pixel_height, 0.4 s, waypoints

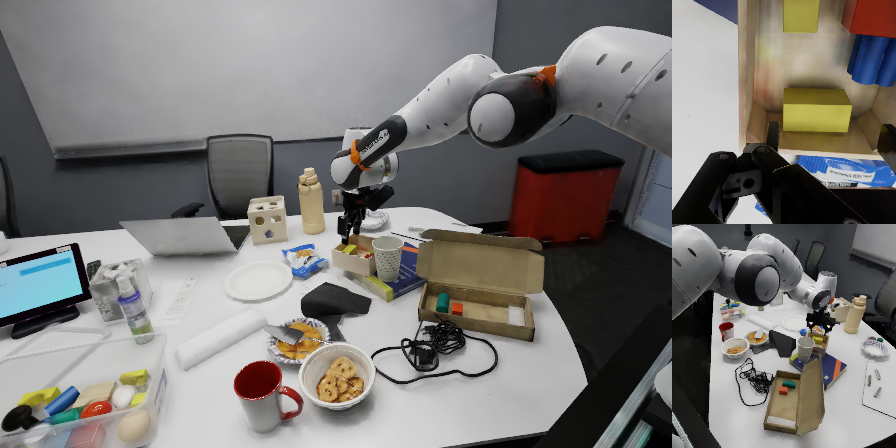R 9 494 967, -13 99 8, -51 0 -86, 72. Camera 615, -3 42 91, 100 8 0

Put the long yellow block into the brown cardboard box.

R351252067504501498499
